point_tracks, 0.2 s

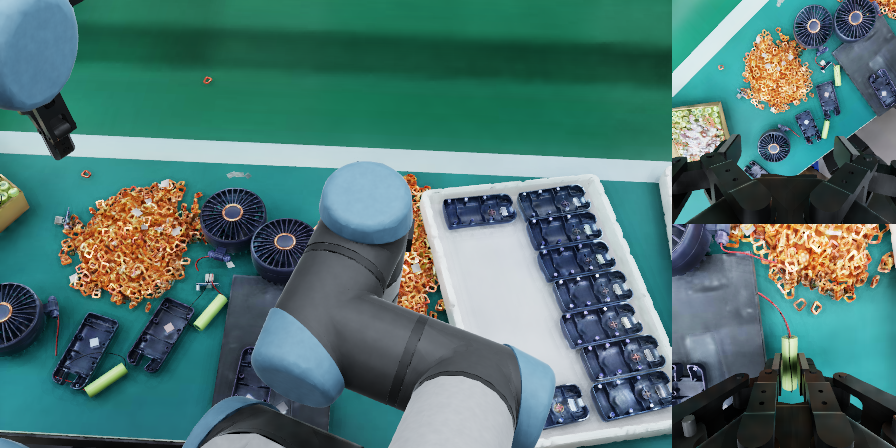R 24 139 844, 0 55 84, 99 12 -8, 13. L -286 -96 701, 0 56 83, 71 59 -39, 85. Camera 838, 0 -55 -84
0: (360.4, 296.3, 0.743)
1: (342.8, 343.2, 0.845)
2: (371.4, 347.2, 0.842)
10: (-14.4, 24.3, 0.602)
11: (66.5, 153.2, 0.681)
12: (5.9, 94.5, 0.722)

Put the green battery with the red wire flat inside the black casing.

0: (359.2, 295.4, 0.743)
1: (347.3, 343.1, 0.844)
2: (364.8, 345.5, 0.842)
10: (-14.5, 24.0, 0.602)
11: (66.4, 153.0, 0.681)
12: (5.8, 94.3, 0.722)
